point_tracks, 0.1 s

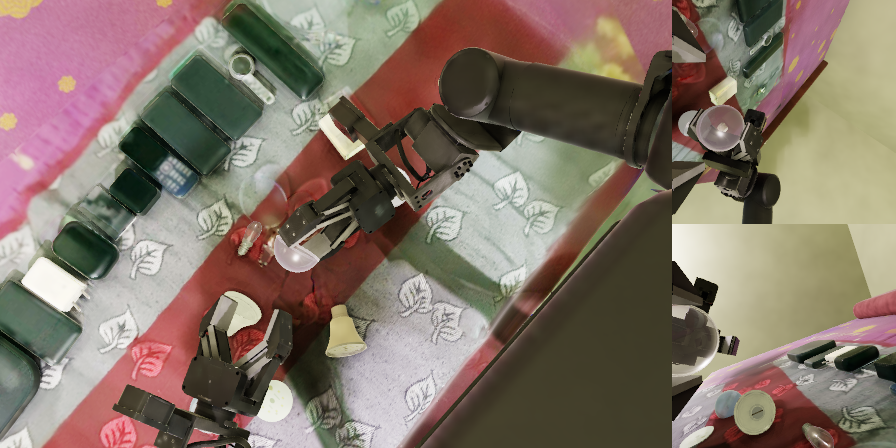R -45 26 850, -80 60 -1, 27 38 88, 59. L -95 98 831, 33 -91 26, 80 12 -59, 81. Camera 989, 0 -18 -98
0: (378.3, 186.6, 0.852)
1: (288.2, 233.5, 0.816)
2: (308.9, 256.7, 0.885)
10: (217.9, 405.2, 0.799)
11: (288.1, 314.7, 0.801)
12: (225.8, 298.7, 0.860)

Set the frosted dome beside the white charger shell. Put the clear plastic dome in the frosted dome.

0: (389.8, 176.3, 0.842)
1: (300.4, 230.0, 0.822)
2: (322.7, 243.9, 0.891)
10: (216.3, 423.1, 0.787)
11: (285.3, 327.7, 0.806)
12: (220.3, 319.9, 0.863)
